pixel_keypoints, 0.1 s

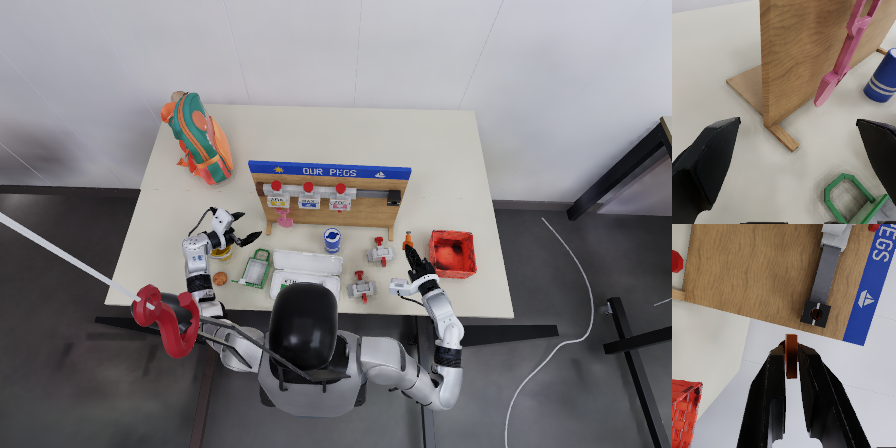R 188 65 959, -32 -77 54, -23 -49 -84, 7. L -253 1 1081, 72 -37 59, 66 62 -42, 81. Camera 1069, 1 -46 -89

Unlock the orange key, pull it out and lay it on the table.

R600610491580555498579549506
